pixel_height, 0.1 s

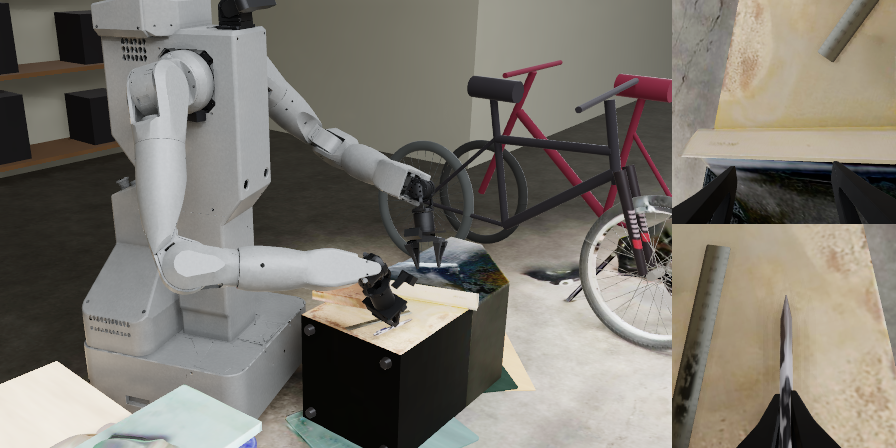R 150 875 1657, 33 86 39, 64 10 -76, 7. L 257 793 1848, 9 93 -37, -88 24 41, 59. Camera 908, 0 34 94, 100 0 0

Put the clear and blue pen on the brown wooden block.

R395312066500500499493 L428264115500500500499
